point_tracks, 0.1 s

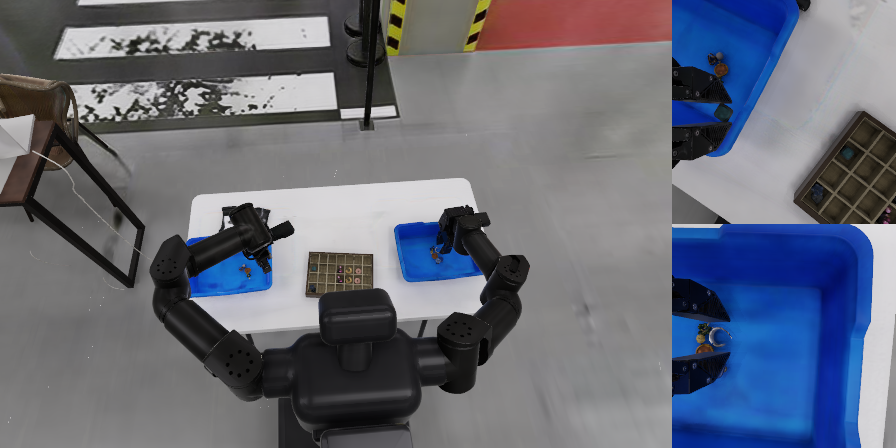R 411 89 1564, 0 49 87, 18 86 -49, 33. L -253 154 1431, -2 49 87, 55 73 -40, 20. Camera 1437, 0 -50 -87
0: (449.2, 232.3, 1.460)
1: (439.7, 241.0, 1.577)
2: (443.9, 253.1, 1.552)
10: (259.8, 252.9, 1.326)
11: (267.6, 271.7, 1.423)
12: (262.1, 262.9, 1.439)

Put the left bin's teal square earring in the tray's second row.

0: (448.4, 233.7, 1.469)
1: (439.0, 242.2, 1.586)
2: (443.2, 254.4, 1.560)
10: (281.6, 254.3, 1.333)
11: (288.1, 271.5, 1.432)
12: (282.7, 265.9, 1.443)
